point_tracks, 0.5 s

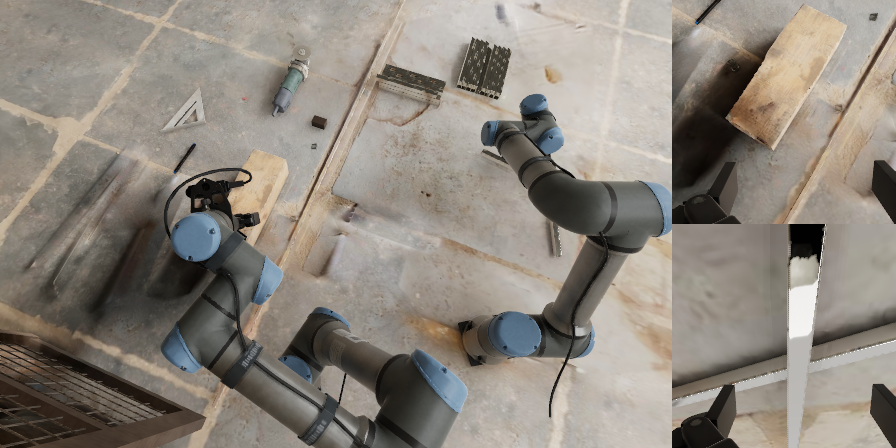R 747 -191 1356, 47 57 67, 51 -80 32, 88. L -254 -6 907, -9 -10 99, 98 -18 7, 88. Camera 1269, 0 -37 -93
0: (540.3, 147.2, 1.275)
1: (538.7, 182.2, 1.339)
2: (548.8, 159.7, 1.373)
10: (219.8, 226.5, 0.788)
11: (252.7, 217.3, 0.911)
12: (207.9, 225.4, 0.903)

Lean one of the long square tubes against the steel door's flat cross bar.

0: (540.8, 150.1, 1.284)
1: (539.5, 183.7, 1.350)
2: (548.7, 163.3, 1.380)
